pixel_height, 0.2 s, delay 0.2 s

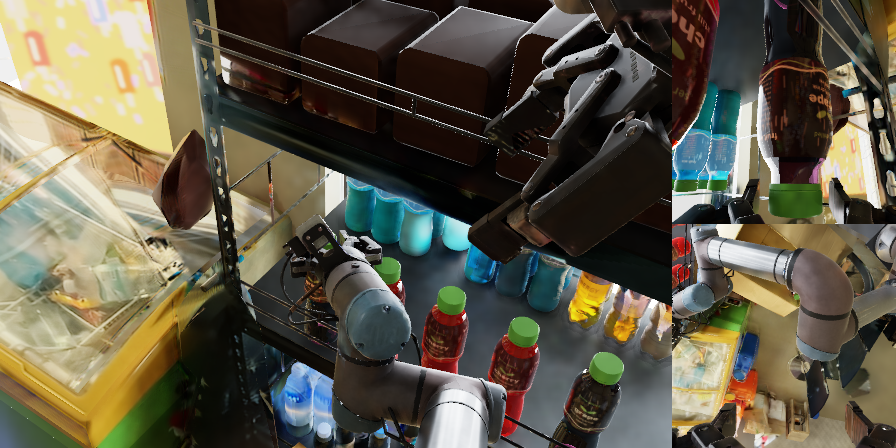R 82 226 304, -57 80 18, -26 4 -97, 88. L -20 734 854, -24 32 91, -97 -2 -25, 59. Camera 965, 0 63 77, 100 0 0

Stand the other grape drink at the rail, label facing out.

R489192739 L325230261500515501499
